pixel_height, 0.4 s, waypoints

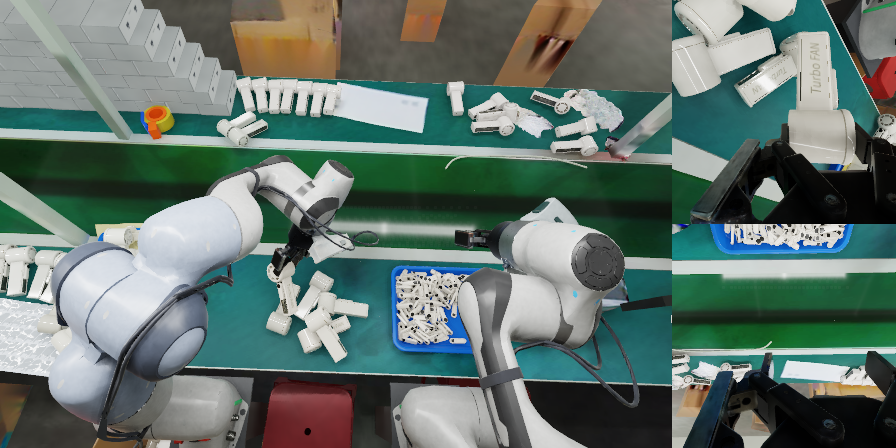R 330 708 333, 0 86 50, -100 -1 1, 88. L -122 940 337, -42 81 -40, -60 -58 -55, 59. Camera 1114, 2 89 45, 100 -2 0

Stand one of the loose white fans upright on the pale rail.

L286243177536480523459
